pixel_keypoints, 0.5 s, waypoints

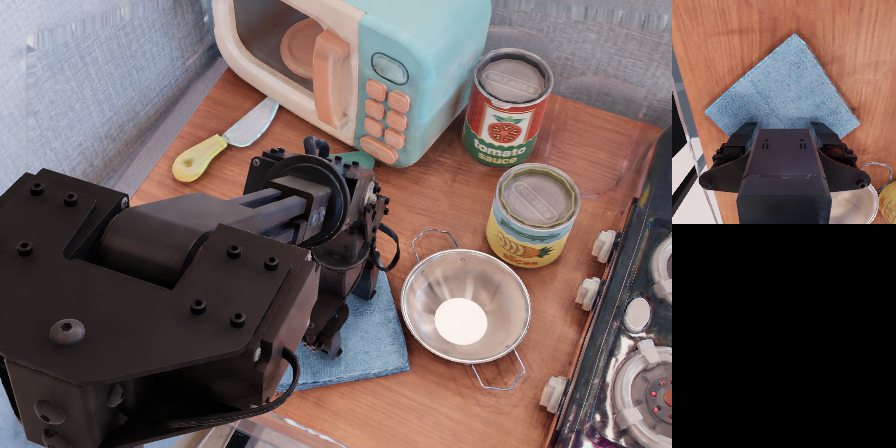R 4 68 637, 0 55 83, 47 -74 49, 51. Camera 585, 0 -56 -83

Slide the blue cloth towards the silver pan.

R517520497491709495537591498
